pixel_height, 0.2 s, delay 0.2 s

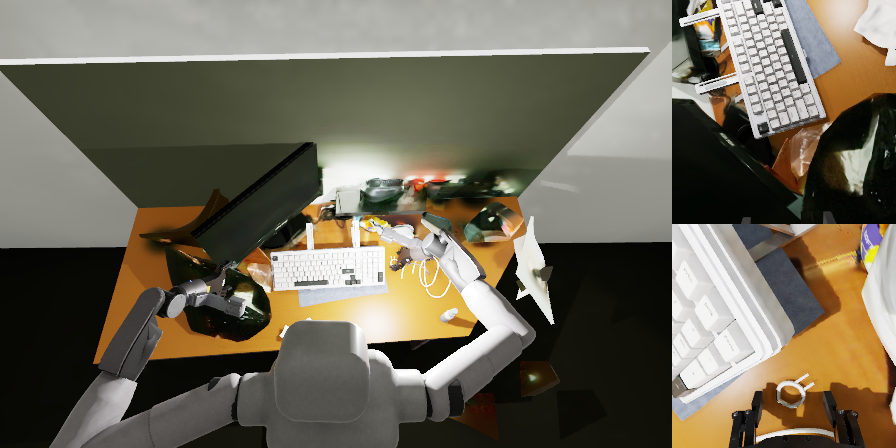R 241 1225 481, -31 93 17, 48 0 88, 58. L -323 1025 345, 30 80 52, -23 59 -77, 70. Camera 1258, 1 89 46, 100 -1 0

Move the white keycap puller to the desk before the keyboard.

R395261026500500500499 L230277233500500500501
